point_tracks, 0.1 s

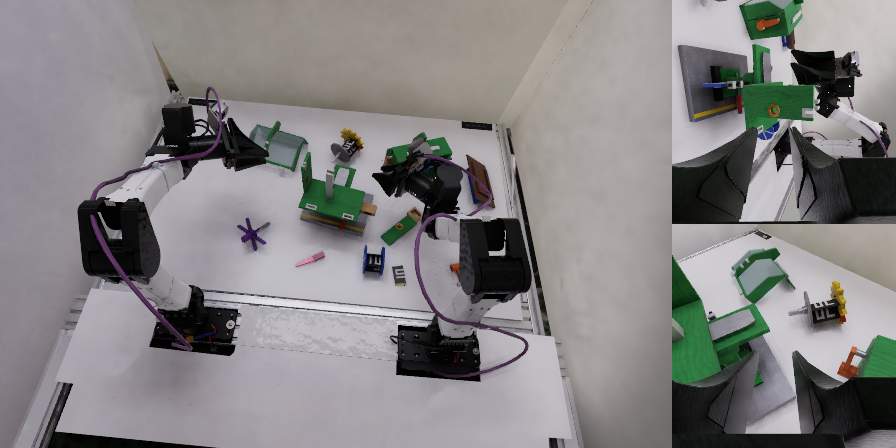R 120 -141 938, -74 -59 34, 67 -58 46, 34. L -185 -171 872, 87 -20 44, 37 -32 -87, 33. Camera 922, 2 -47 -88
0: (417.4, 196.6, 0.897)
1: (374.7, 176.6, 0.925)
2: (387.0, 166.3, 0.950)
10: (211.9, 161.0, 0.819)
11: (263.7, 149.7, 0.849)
12: (259.7, 160.3, 0.895)

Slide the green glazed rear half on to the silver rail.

0: (428.3, 184.6, 0.885)
1: (387.9, 162.0, 0.928)
2: (402.3, 153.3, 0.948)
10: (212.0, 161.0, 0.818)
11: (263.7, 149.6, 0.848)
12: (259.7, 160.4, 0.895)
